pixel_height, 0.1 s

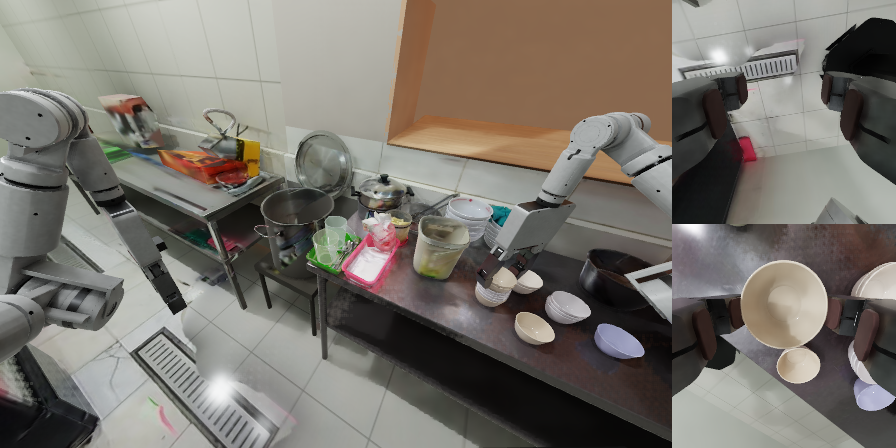R 518 563 482, 0 100 1, 97 0 23, 83. L -442 522 382, 3 100 -7, 76 -7 -65, 102. Base. Camera 673, 1 59 81, 100 -1 0

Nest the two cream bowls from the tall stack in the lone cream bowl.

R499277122500500500499 L170296151 B500500500
